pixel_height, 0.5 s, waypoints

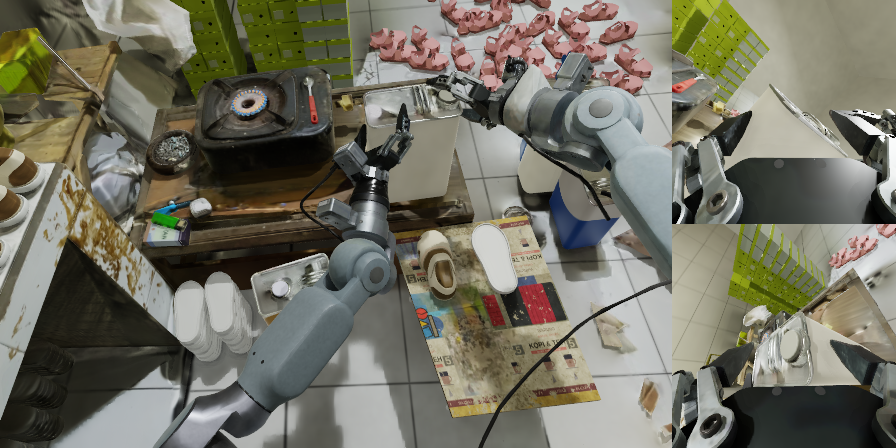R 137 606 647, -59 42 69, 62 79 5, 101. L 29 614 621, 18 -17 97, 68 -69 -25, 101. Camera 1166, -8 84 53, 100 9 0

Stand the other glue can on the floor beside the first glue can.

R428098566501495502500 L399115557501504502500
